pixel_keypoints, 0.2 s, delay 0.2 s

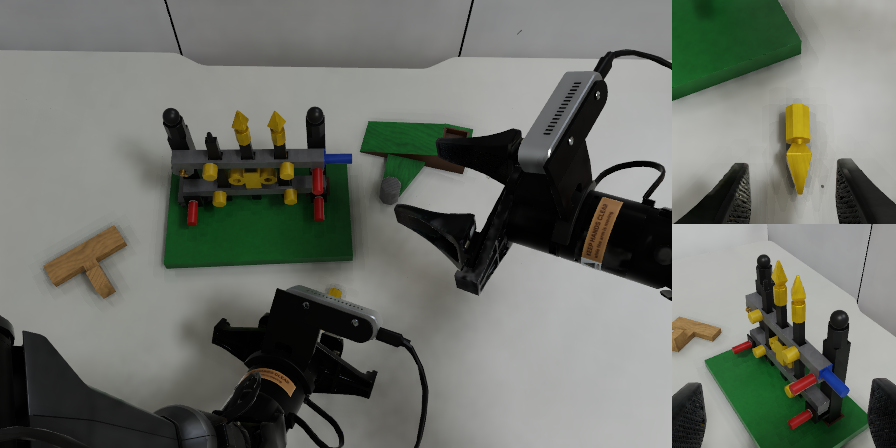R 82 -37 545, -83 -29 48, 50 -76 40, 69. L -23 106 677, 26 -32 91, 94 30 -16, 35. Camera 700, 0 -47 -89

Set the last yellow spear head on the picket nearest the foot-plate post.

R733496500570498498617378502 L442736500502653499458630498
